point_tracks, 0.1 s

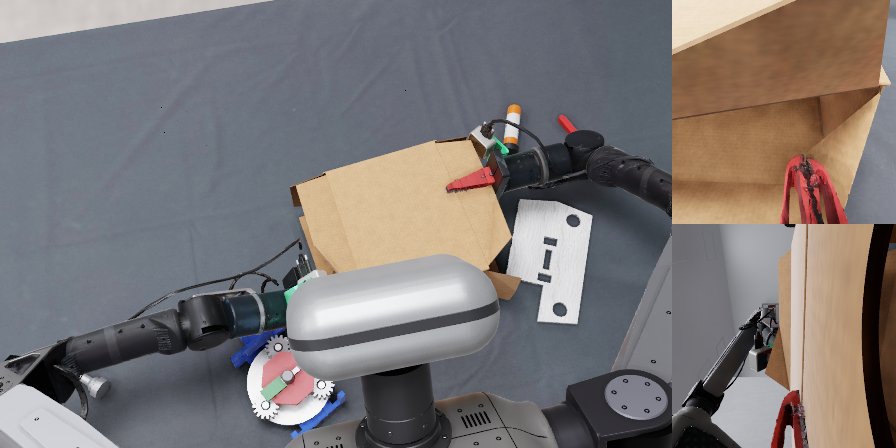R 190 -54 1254, -97 24 -10, 0 37 93, 3. L 9 117 1225, 87 -11 49, 31 89 -34, 0. Camera 1287, 0 -37 -93
0: (523.7, 173.0, 1.266)
1: (454.8, 187.5, 1.244)
2: (452.8, 193.3, 1.265)
10: (272.6, 311.1, 1.166)
11: (343.5, 304.1, 1.221)
12: (339.5, 292.4, 1.228)

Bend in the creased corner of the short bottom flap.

0: (524.8, 173.0, 1.267)
1: (455.6, 187.8, 1.247)
2: (453.9, 192.9, 1.265)
10: (269.4, 312.4, 1.161)
11: (341.3, 305.6, 1.214)
12: (337.4, 293.9, 1.221)
